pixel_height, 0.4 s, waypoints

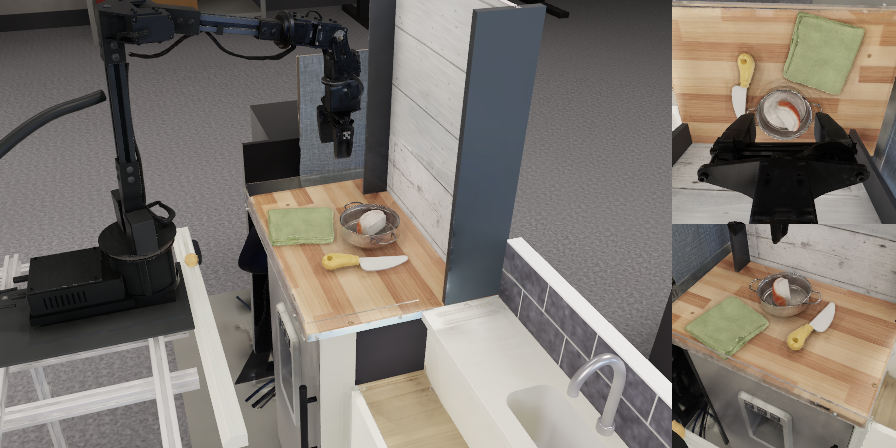R -1 428 929, 0 100 -3, -33 3 94, 56. Camera 605, 0 52 85, 100 0 0

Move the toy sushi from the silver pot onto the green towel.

R346151158501476500489
